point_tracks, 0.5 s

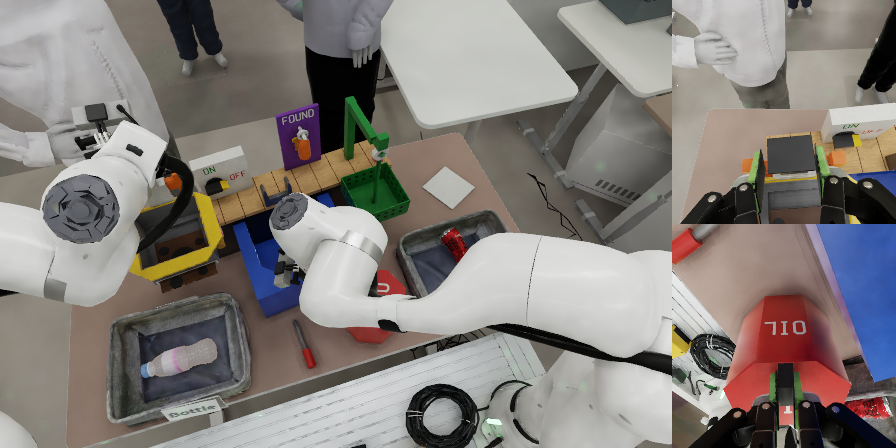R 33 152 880, 30 50 81, 7 -86 51, 15. L -357 -96 727, -29 -24 93, 92 -34 20, 45. Camera 988, 0 -50 -86
0: (334.0, 270.9, 0.783)
1: (350.5, 300.8, 0.871)
2: (351.2, 285.7, 0.889)
10: (126.6, 180.7, 0.616)
11: (157.7, 165.8, 0.734)
12: (121.2, 177.0, 0.721)

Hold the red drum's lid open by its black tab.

0: (342.3, 277.5, 0.776)
1: (359.1, 299.2, 0.873)
2: (357.3, 290.6, 0.883)
10: (120.3, 183.6, 0.567)
11: (154.6, 167.3, 0.685)
12: (115.7, 179.2, 0.672)
